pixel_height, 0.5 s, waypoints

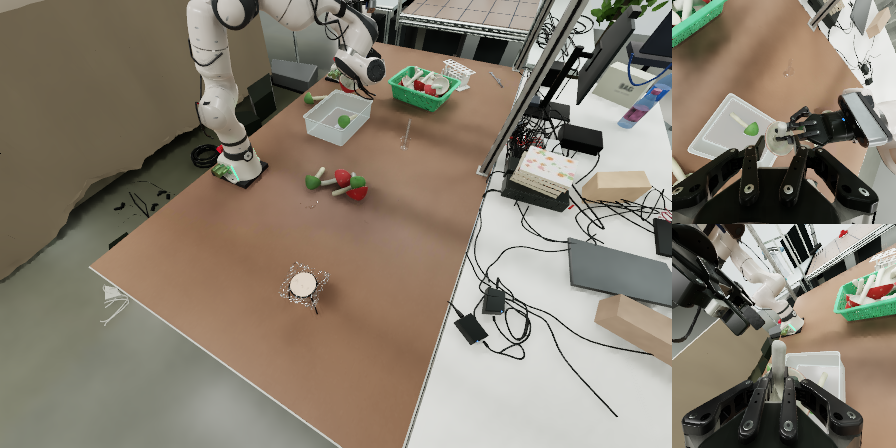R 65 577 1269, -18 43 88, 81 57 -11, 19. L 79 494 1307, 11 90 -43, 3 -43 -90, 52. Camera 874, -2 80 59, 100 2 0

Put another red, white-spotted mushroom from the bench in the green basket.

R353075297500500500482 L359066329499508492500
